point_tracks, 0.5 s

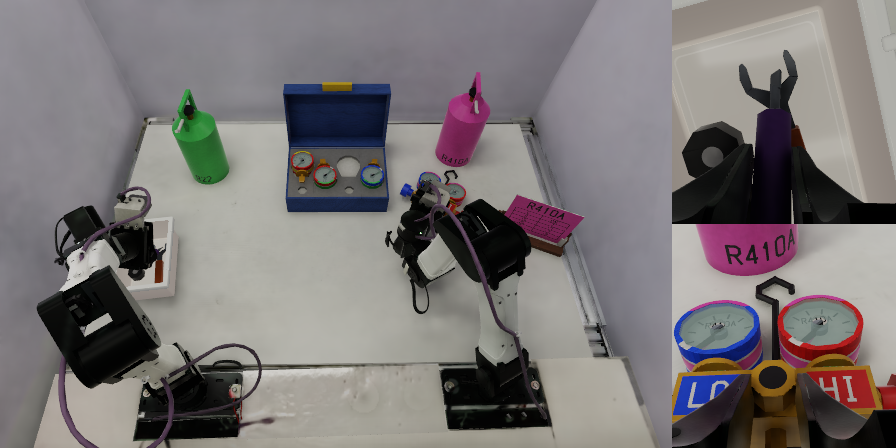R 247 -61 1066, 51 -71 48, 86 46 -24, 22. L -432 69 990, 9 -14 99, 99 11 -7, 18. Camera 939, 0 -52 -85
0: (414.8, 234.5, 1.009)
1: (427.6, 195.8, 1.071)
2: (443.0, 203.2, 1.061)
10: (118.0, 266.0, 0.872)
11: (156.5, 254.7, 0.989)
12: (140.8, 252.8, 0.992)

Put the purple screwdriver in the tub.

0: (415.4, 237.2, 1.012)
1: (431.7, 200.9, 1.074)
2: (439.1, 204.3, 1.069)
10: (118.0, 266.2, 0.872)
11: (152.9, 254.6, 0.990)
12: (144.5, 253.6, 0.991)
